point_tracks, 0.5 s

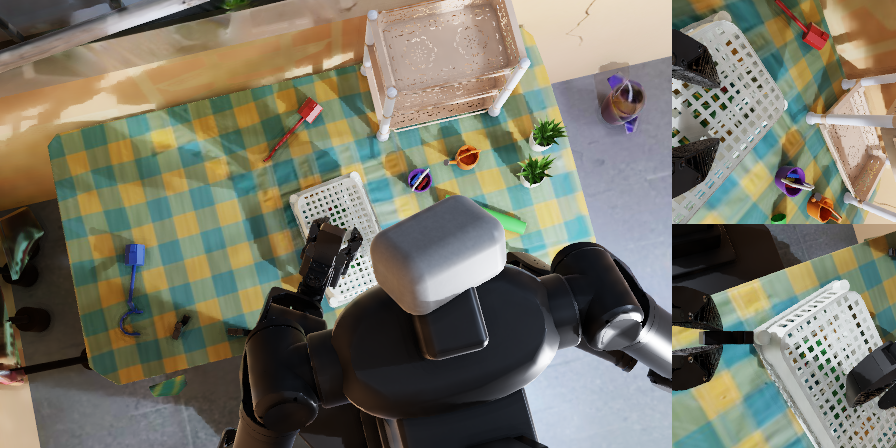R 177 121 1744, -48 5 88, 18 -97 15, 14. L 10 3 1736, 26 -55 79, 93 36 -5, 50. Camera 1798, 0 -15 -99
0: (455.3, 282.8, 1.639)
1: (419.4, 289.9, 1.742)
2: (422.0, 273.9, 1.747)
10: (325.5, 259.4, 1.641)
11: (356.7, 231.6, 1.734)
12: (325.1, 219.5, 1.738)

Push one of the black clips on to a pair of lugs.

0: (447.7, 281.5, 1.646)
1: (412.9, 285.3, 1.750)
2: (414.4, 276.0, 1.753)
10: (325.3, 261.1, 1.643)
11: (356.2, 233.8, 1.738)
12: (324.8, 221.7, 1.741)
